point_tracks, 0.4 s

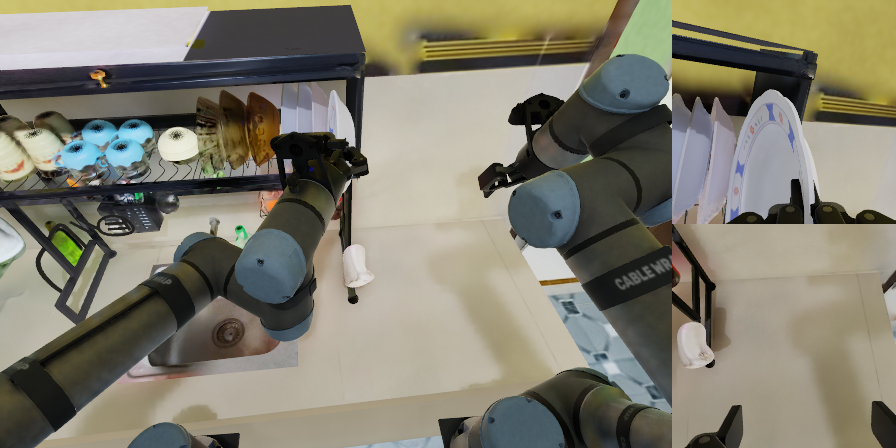R 338 -63 702, 1 32 95, 100 -5 1, 88. L 10 -138 623, 28 -62 73, 94 4 -33, 6. Camera 1261, -3 -67 -74
0: (539.9, 162.6, 0.588)
1: (480.4, 193.4, 0.702)
2: (534.6, 190.5, 0.702)
10: (320.2, 182.2, 0.536)
11: (348.8, 145.0, 0.619)
12: (334.8, 145.6, 0.627)

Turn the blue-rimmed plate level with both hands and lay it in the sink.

0: (518.7, 141.9, 0.591)
1: (465.5, 186.3, 0.695)
2: (521.8, 186.9, 0.690)
10: (321.2, 200.7, 0.516)
11: (350.4, 160.0, 0.599)
12: (339.0, 160.1, 0.606)
